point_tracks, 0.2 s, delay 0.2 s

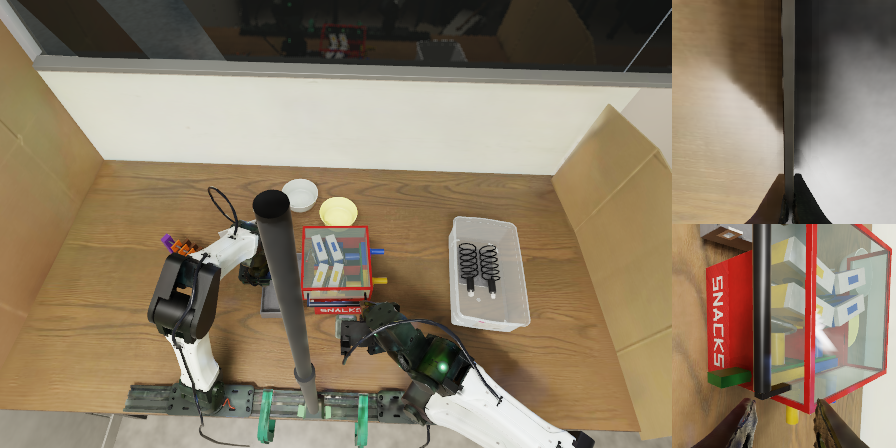R 63 193 820, -37 -21 90, 0 -97 -22, 29. L -204 168 1040, -4 57 82, 100 0 5, 3. Camera 1008, 2 -54 -84
0: (392.0, 336.7, 0.712)
1: (364.3, 320.7, 0.826)
2: (364.7, 300.2, 0.815)
10: (258.1, 262.8, 0.942)
11: (268.0, 283.4, 1.041)
12: (259.8, 283.5, 1.040)

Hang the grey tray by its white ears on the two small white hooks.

0: (392.1, 336.7, 0.712)
1: (364.3, 320.9, 0.826)
2: (364.7, 300.0, 0.814)
10: (263.6, 258.9, 0.941)
11: (273.6, 278.5, 1.042)
12: (266.5, 278.6, 1.042)
